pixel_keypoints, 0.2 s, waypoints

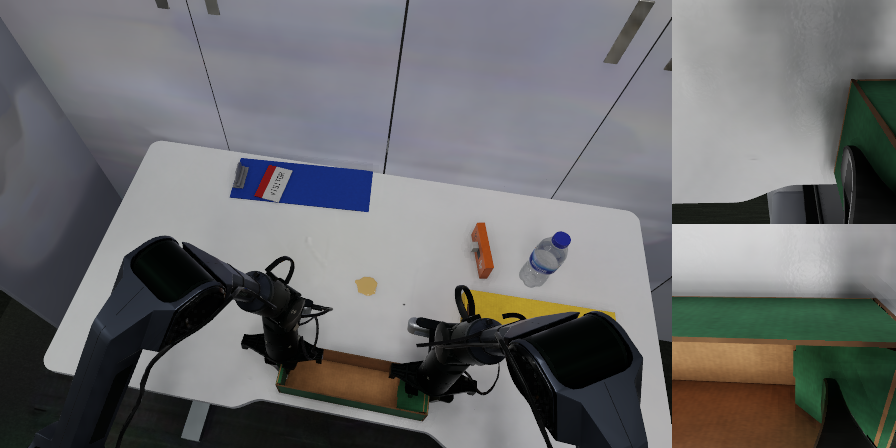R 154 300 872, -11 59 80, 98 20 -1, 31. L -97 268 914, -4 68 73, 98 16 -10, 8. Camera 958, 0 -52 -85

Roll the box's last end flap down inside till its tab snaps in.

R601714513577747513596752511 L446663500454714501443710500
